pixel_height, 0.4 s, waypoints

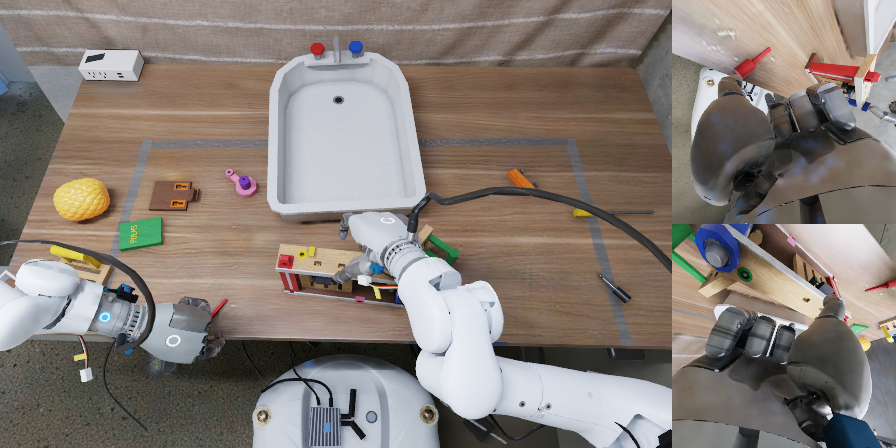R 7 676 282, -26 97 -1, -12 -4 -99, 65, tips -58 -125 235, -54 -202 235, -20 -142 134, 1 -143 131, 21 -149 123. L -257 796 190, 7 84 54, 98 3 -17, 45, tips -70 139 220, -69 195 221, -32 149 122, -11 150 120, 9 156 112. Camera 845, -1 89 46, 100 1 0

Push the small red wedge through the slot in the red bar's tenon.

R343261146504501500503t500500500i500500500m500500500 L203322030494500498493t501503500i501497500r500500500
